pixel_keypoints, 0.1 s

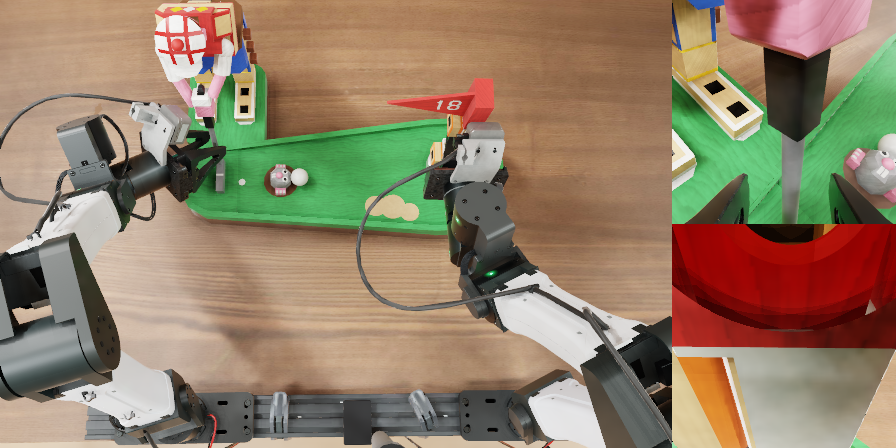R 172 -126 808, 0 -88 47, 100 1 2, 19. L -190 -120 876, 72 -44 54, 67 61 -41, 40. Camera 907, -1 -28 -96

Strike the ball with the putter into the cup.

R629482517613375518628375517 L305428497388399496364364498
